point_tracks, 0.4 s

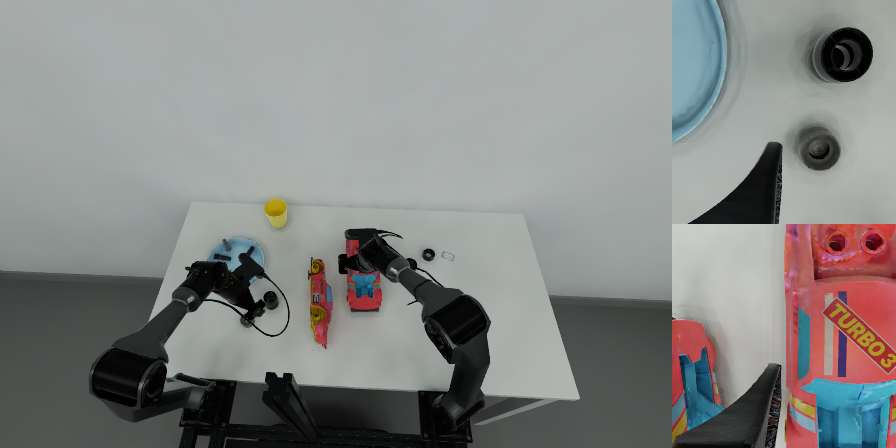R 82 123 1035, -1 26 96, 100 -3 2, 99. L -236 209 968, 17 46 87, 74 52 -42, 91. Camera 1023, -1 -57 -82
0: (368.1, 259.2, 0.919)
1: (343.7, 266.7, 1.034)
2: (384.4, 265.5, 1.036)
10: (230.3, 287.5, 0.863)
11: (262.7, 313.6, 0.945)
12: (236.5, 288.5, 0.991)

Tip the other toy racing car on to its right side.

0: (367.5, 262.9, 0.949)
1: (343.9, 269.8, 1.064)
2: (383.9, 268.5, 1.065)
10: (230.3, 287.5, 0.863)
11: (262.7, 313.7, 0.945)
12: (236.5, 288.4, 0.992)
